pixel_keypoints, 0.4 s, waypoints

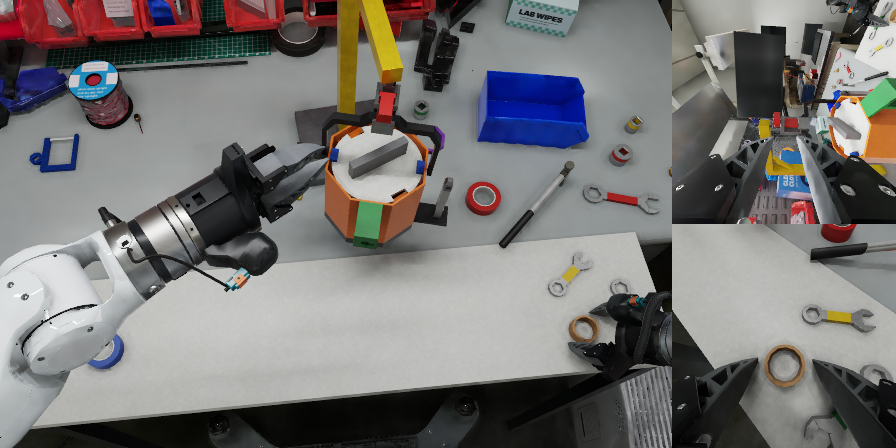R 385 162 908, -39 9 92, 64 -69 34, 60. L -19 -77 621, 81 -53 26, 0 45 89, 27. Camera 899, 0 -44 -90

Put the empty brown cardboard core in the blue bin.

R816666500734688499760627501 L383478494482405490480372495
